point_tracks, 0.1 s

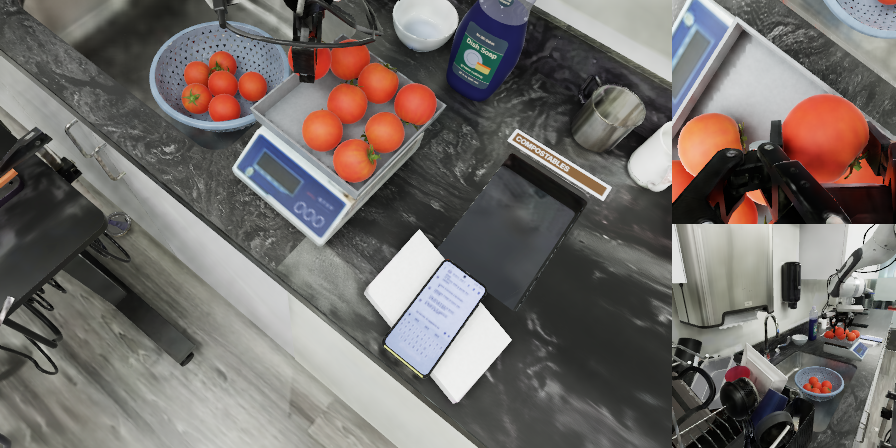R -37 -231 673, -4 39 92, 9 -91 39, 58. Camera 672, 6 -41 -91
0: (309.1, -13.7, 0.563)
1: (306.5, 81.1, 0.658)
2: (312.8, 37.4, 0.689)

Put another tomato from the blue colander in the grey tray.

0: (321.7, 1.1, 0.578)
1: (317.6, 81.6, 0.679)
2: (319.7, 60.5, 0.695)
